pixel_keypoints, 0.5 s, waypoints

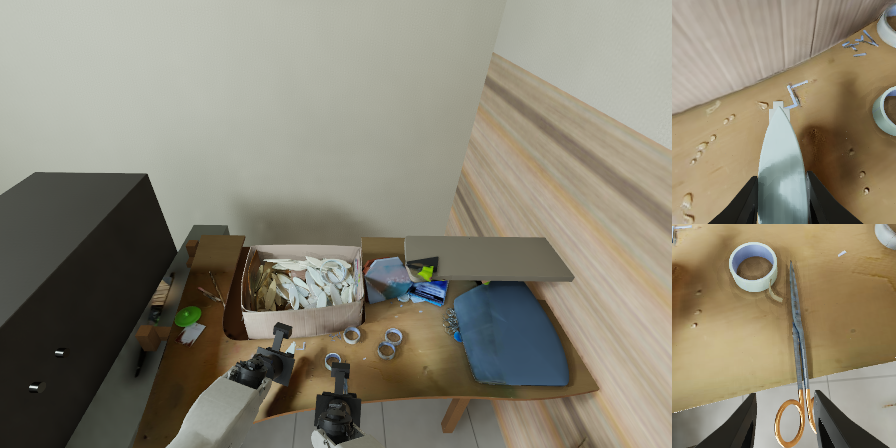R 9 442 832, 5 21 98, 100 7 -7, 35. L -138 370 910, 23 18 96, 94 21 -26, 29. Base. Camera 916, 1 -79 -61

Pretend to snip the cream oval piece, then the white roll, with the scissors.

R510759569502736560518737562 L432716500453702504447699496 B500500500
